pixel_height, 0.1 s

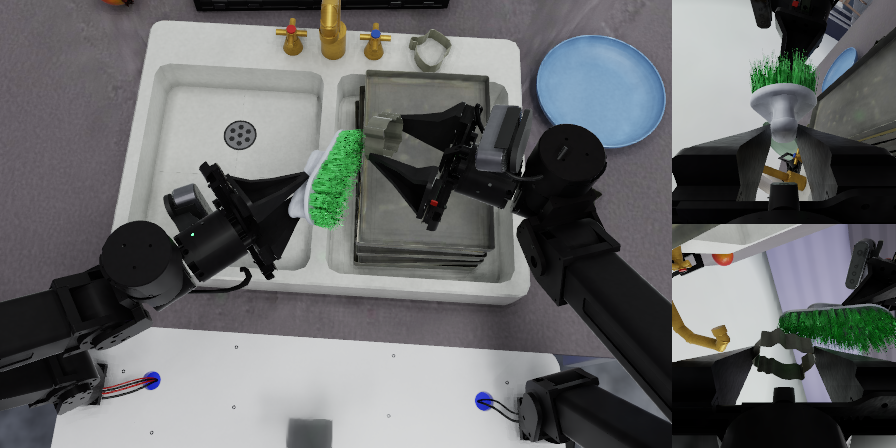R 63 577 287, -92 4 39, -39 -26 -88, 60. L -33 581 232, 82 1 58, 25 89 -37, 23. Camera 816, 1 95 31, 100 -1 0

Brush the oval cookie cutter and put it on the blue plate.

R389141241501500500459 L300185239501498500477
